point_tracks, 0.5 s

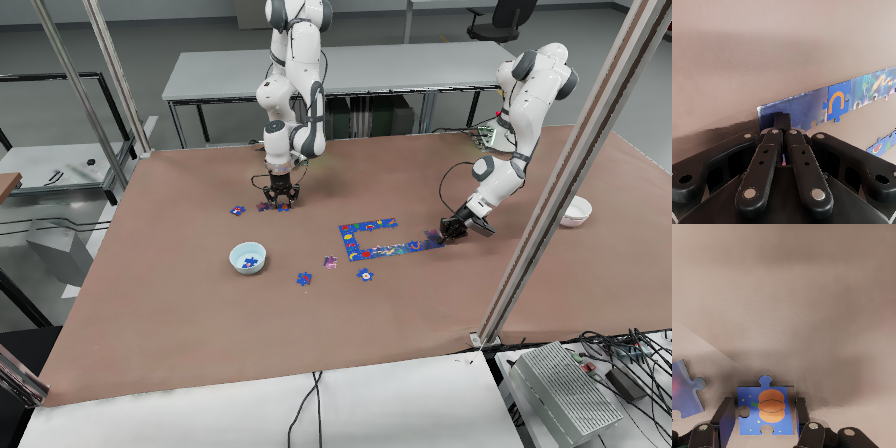R -210 -73 1511, 0 73 68, 99 -8 9, 50. L 376 59 1364, -56 66 50, -81 -34 -47, 0. Camera 987, 0 -73 -68
0: (280.7, 181.5, 1.429)
1: (274.8, 206.4, 1.508)
2: (292.3, 205.1, 1.514)
10: (464.2, 218.1, 1.304)
11: (438.0, 239.3, 1.359)
12: (441.8, 241.1, 1.368)

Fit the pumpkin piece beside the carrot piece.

0: (280.2, 181.6, 1.429)
1: (275.4, 206.4, 1.508)
2: (290.9, 205.3, 1.514)
10: (463.9, 219.4, 1.306)
11: (437.8, 240.5, 1.362)
12: (441.5, 242.2, 1.371)
